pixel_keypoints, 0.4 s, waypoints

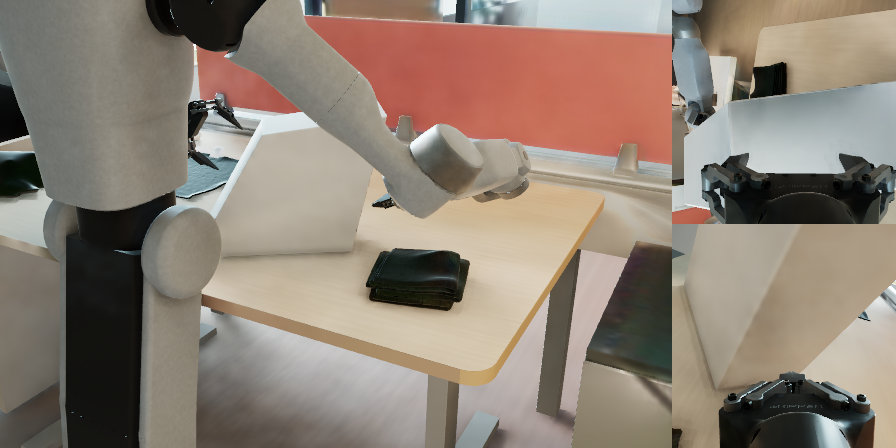R 81 -41 1450, -74 21 64, 40 -64 66, 0. L -214 -150 1411, 79 61 -8, -53 74 41, 102. Camera 594, -1 -93 -38

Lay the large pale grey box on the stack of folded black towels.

R583452509534478507538469508 L348346497380433497408363496
